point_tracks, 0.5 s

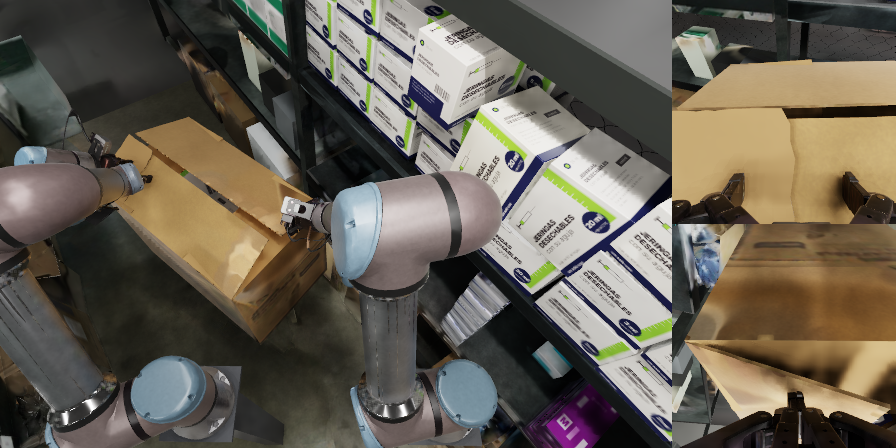R -128 -23 1100, -58 -4 81, -62 67 -41, 1. L -588 -158 1186, 39 -5 92, 78 55 -30, 88. Camera 990, 0 -52 -85
0: (313.3, 216.9, 1.002)
1: (292.8, 213.2, 1.104)
2: (287.9, 218.1, 1.095)
10: (104.8, 168.7, 1.076)
11: (153.1, 181.0, 1.170)
12: (130.5, 163.0, 1.202)

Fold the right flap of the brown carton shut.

0: (303.9, 220.9, 1.017)
1: (287.6, 220.9, 1.124)
2: (282.9, 225.6, 1.116)
10: (116.4, 174.5, 1.115)
11: (162.1, 186.0, 1.210)
12: (139.9, 168.3, 1.241)
